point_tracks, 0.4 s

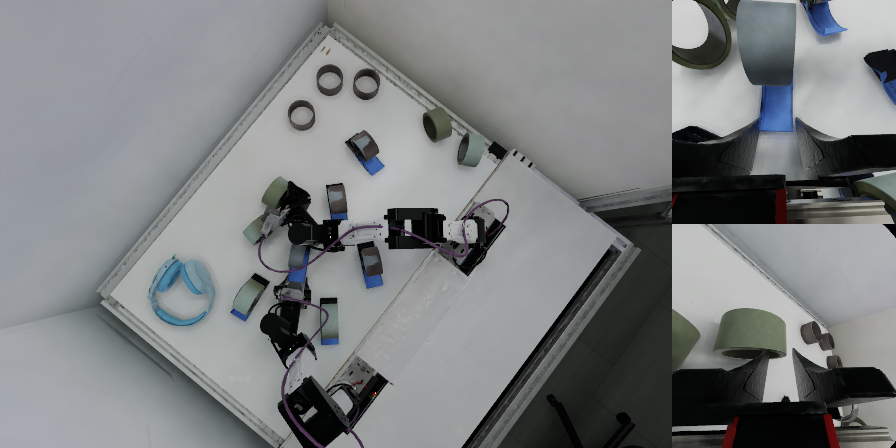R -145 -103 1114, -63 -73 29, 42 -62 -66, 36. L -121 170 1151, 11 -88 47, 99 12 0, 54. Camera 1184, 1 -7 -100
0: (311.7, 218.5, 1.079)
1: (284.2, 195.8, 1.132)
2: (290.5, 182.9, 1.095)
10: (290.4, 317.7, 1.095)
11: (308.8, 280.5, 1.151)
12: (284.8, 277.6, 1.151)

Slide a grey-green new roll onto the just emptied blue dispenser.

0: (312.0, 218.4, 1.079)
1: (286.5, 191.7, 1.120)
2: (288.7, 187.1, 1.107)
10: (290.4, 317.7, 1.095)
11: (304.7, 280.0, 1.151)
12: (288.7, 278.0, 1.151)
